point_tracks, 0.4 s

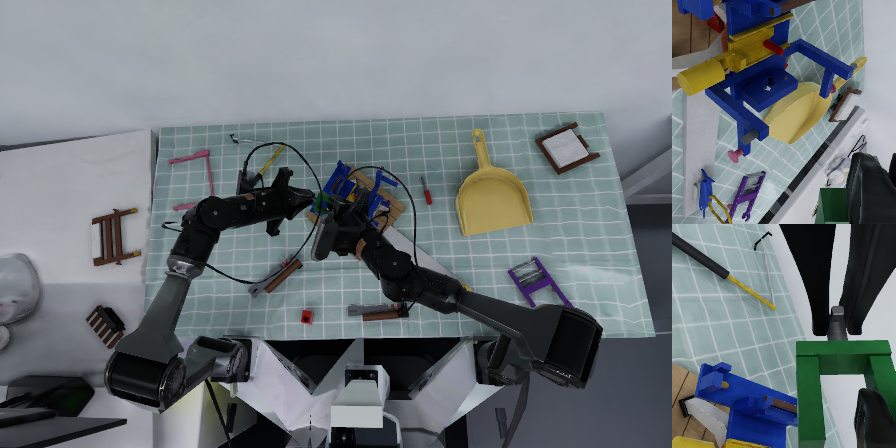R -4 -43 834, -46 -57 68, 27 -82 -50, 10. L -60 -55 856, 71 -20 68, 26 -82 -51, 9. Camera 1062, -6 -30 -95
0: (364.8, 238.1, 0.752)
1: (332.3, 208.8, 0.841)
2: (336.2, 196.1, 0.826)
10: (257.5, 206.9, 0.775)
11: (308.1, 190.8, 0.849)
12: (304.9, 202.9, 0.864)

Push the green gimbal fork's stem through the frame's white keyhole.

0: (364.6, 237.8, 0.750)
1: (332.5, 206.3, 0.837)
2: (335.2, 197.7, 0.827)
10: (257.4, 206.7, 0.776)
11: (309.0, 188.1, 0.846)
12: (304.2, 205.8, 0.868)
